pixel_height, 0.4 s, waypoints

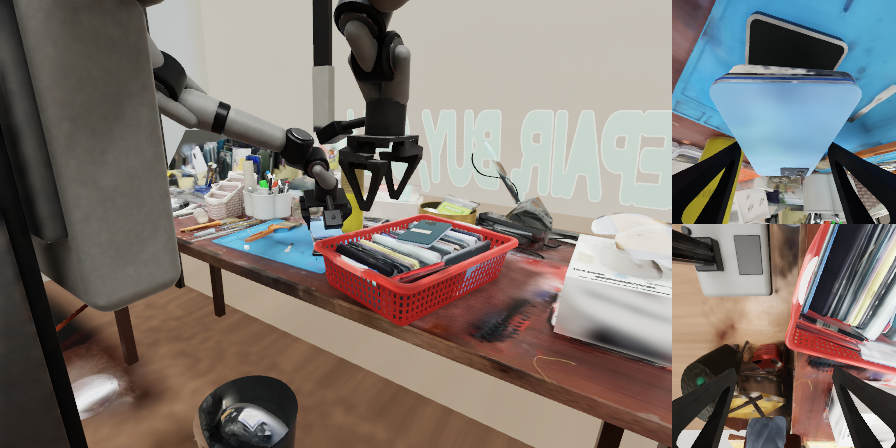R 67 125 523, -2 100 -1, 58 2 82, 89. L -31 286 894, -7 92 39, -98 2 -21, 77. Camera 349, 0 30 95, 100 0 0

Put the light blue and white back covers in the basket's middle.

L324223067500501500482
